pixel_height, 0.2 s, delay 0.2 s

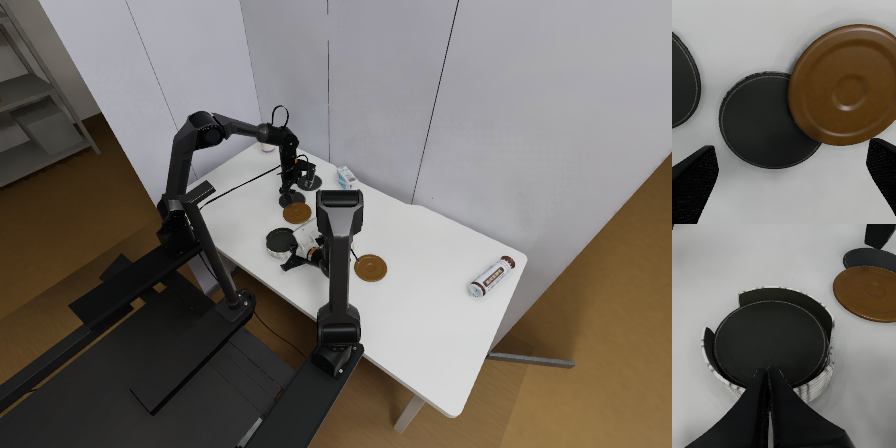R -140 842 657, -62 49 61, 70 0 71, 0. L -160 821 911, -3 100 1, -10 1 -99, 99. Camera 890, 0 74 67, 100 0 0

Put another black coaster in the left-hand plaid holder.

R292248048 L295184063498458499501
